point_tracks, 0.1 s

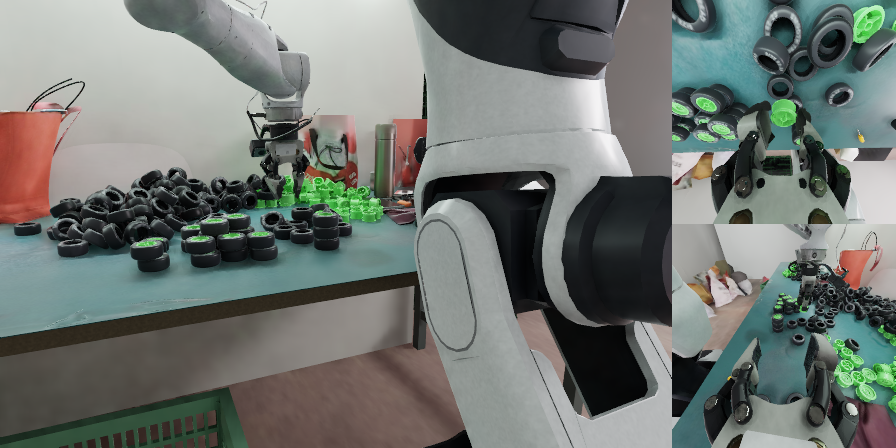R 196 -159 987, -91 10 -41, -42 -21 88, 63. L -103 -64 951, 2 97 23, 91 -11 39, 31. Camera 248, 0 -97 -23
0: (468.6, 149.7, 1.037)
1: (437.3, 152.5, 0.951)
2: (414.7, 150.1, 1.023)
10: (284.5, 135.8, 0.923)
11: (298.4, 192.8, 0.961)
12: (275.2, 194.8, 0.941)

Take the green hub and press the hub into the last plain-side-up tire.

0: (469.1, 149.7, 1.038)
1: (437.4, 152.3, 0.952)
2: (415.0, 149.8, 1.026)
10: (284.4, 146.5, 0.928)
11: (294.1, 203.3, 0.962)
12: (277.0, 204.6, 0.947)
